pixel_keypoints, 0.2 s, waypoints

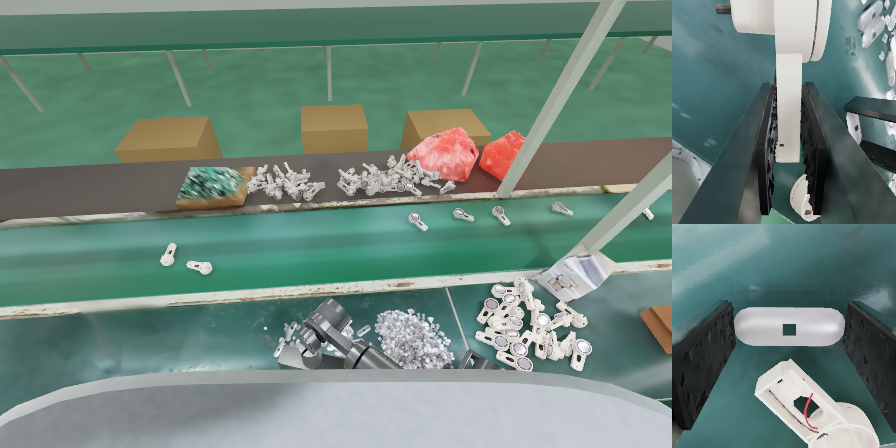R -56 445 830, 0 67 75, 98 16 -14, 52. L -172 482 742, 20 10 97, 45 -90 0, 10. Base. Camera 942, 0 -66 -75

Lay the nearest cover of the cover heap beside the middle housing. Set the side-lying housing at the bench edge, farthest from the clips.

R478714507469730505491738507 L410837515436786513432798512 B500500500
